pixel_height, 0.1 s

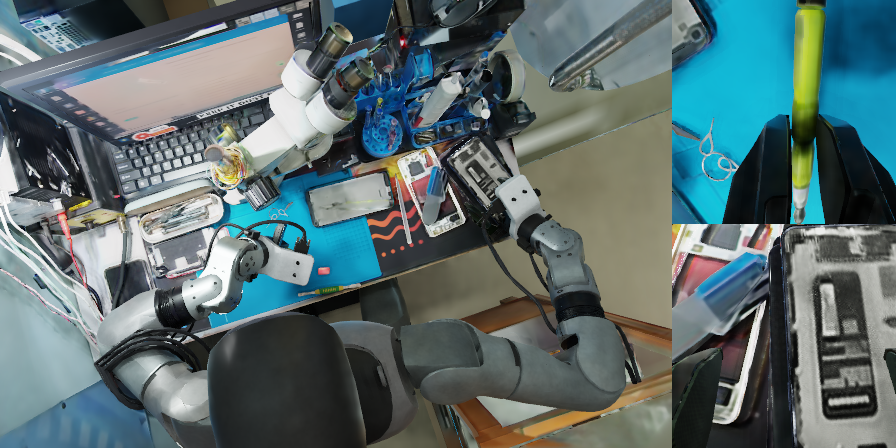R 280 781 80, -40 73 56, 81 0 58, 69. L -81 800 -19, 33 94 3, -29 13 -95, 10. Camera 851, 2 100 4, 100 -2 0

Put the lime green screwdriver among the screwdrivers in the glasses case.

R461191077501511503483 L254255061506492501490
